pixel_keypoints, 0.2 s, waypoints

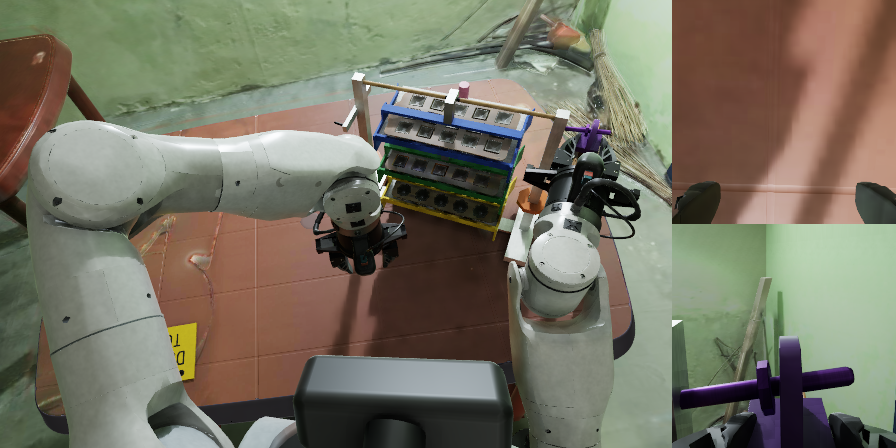R 379 -117 711, 43 -75 50, 90 28 -34, 32. L 55 71 841, 14 55 82, -98 17 5, 57. Camera 851, -14 -55 -82

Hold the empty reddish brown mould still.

R734473504741385496756389511 L524505500511564500550554500
